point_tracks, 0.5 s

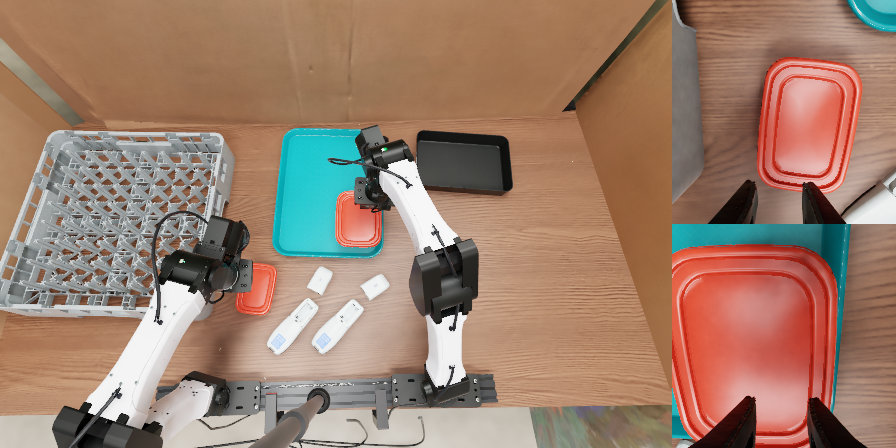R 90 -49 906, -4 29 96, 100 5 3, 21. L -223 116 810, -3 17 99, 100 4 2, 22. Camera 945, -1 -37 -93
0: (379.3, 185.7, 0.791)
1: (363.7, 203.9, 0.905)
2: (380.0, 204.8, 0.907)
10: (221.1, 274.3, 0.692)
11: (246.0, 276.3, 0.810)
12: (226.9, 275.7, 0.809)

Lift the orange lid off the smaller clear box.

0: (382.2, 186.1, 0.776)
1: (364.8, 203.5, 0.891)
2: (381.8, 204.3, 0.893)
10: (250.1, 269.9, 0.720)
11: (270.7, 281.8, 0.833)
12: (252.6, 279.8, 0.834)
